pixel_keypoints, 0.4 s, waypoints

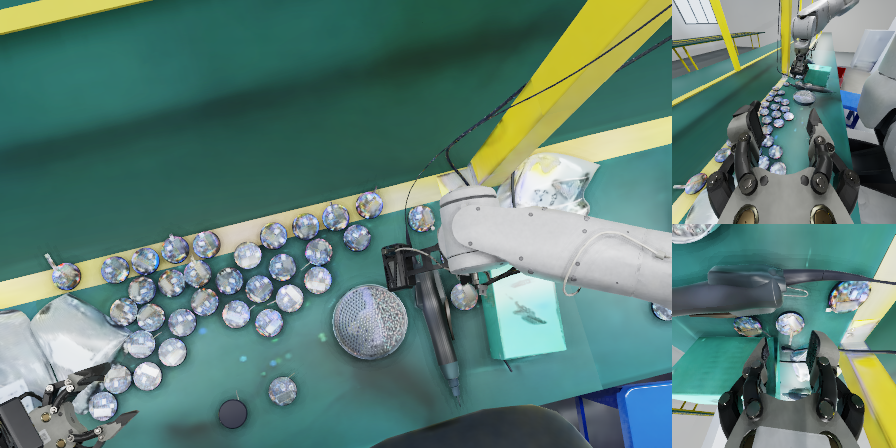R 196 50 1140, 9 18 98, -16 -97 19, 54. L -285 220 935, 83 -55 10, 56 82 -16, 59. Camera 1176, 0 -19 -98

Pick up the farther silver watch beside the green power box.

R624532536621578533613518532 L205828500300790500268709500
